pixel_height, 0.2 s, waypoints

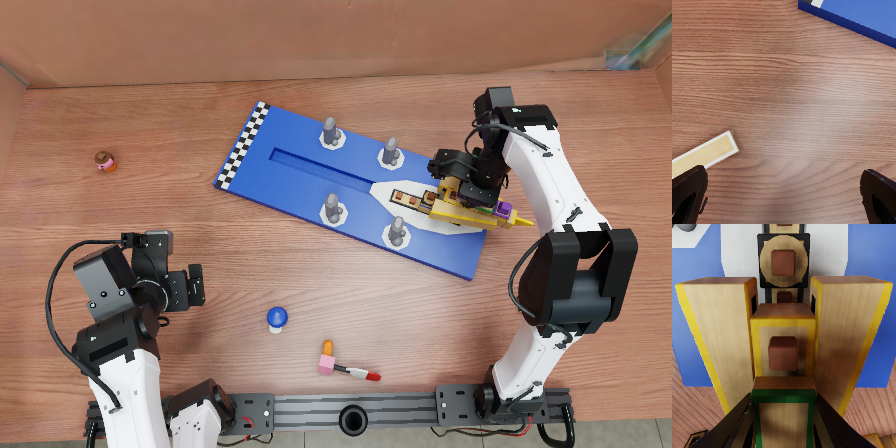R 259 784 353, -1 100 0, 36 1 93, 31. L -285 743 190, -3 82 57, 100 1 5, 89. Camera 909, 0 93 36, 100 0 0

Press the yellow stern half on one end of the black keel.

R470198122499501500487 L173274167500500500501
